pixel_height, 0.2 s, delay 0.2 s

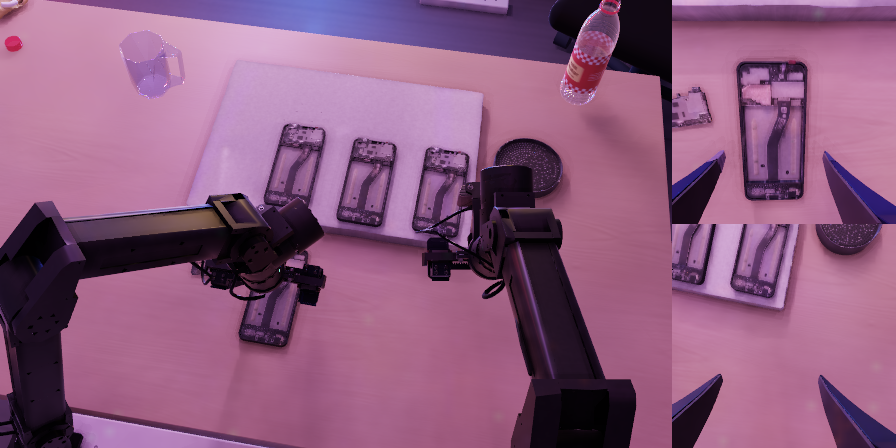R 198 938 528, -1 92 40, 100 1 1, 86. L -97 1022 538, 6 96 27, 98 -1 -20, 87. Camera 1066, 0 84 54, 100 0 0

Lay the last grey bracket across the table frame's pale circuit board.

R477264129500500500501 L269286045499499501501
